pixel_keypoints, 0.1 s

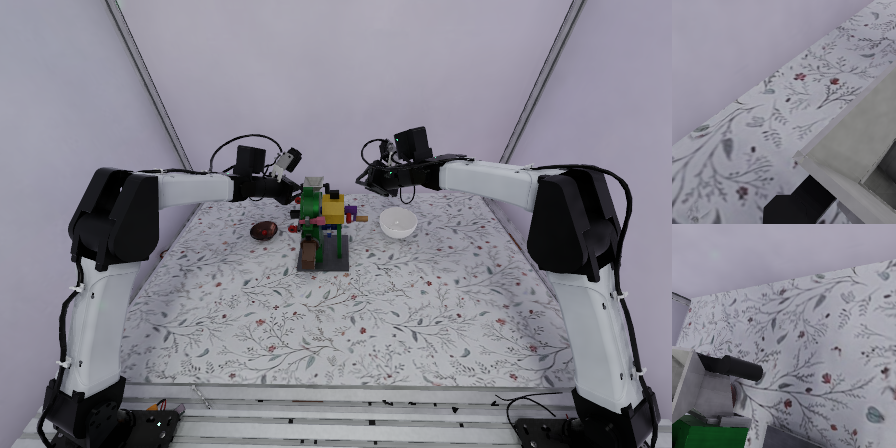R 80 -118 727, -62 1 78, 74 31 59, 38. L -115 -107 787, 64 -5 77, 69 48 -54, 27. Camera 598, -2 -74 -67

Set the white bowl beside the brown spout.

R562431495521435497537447502 L428445488466455486455444493
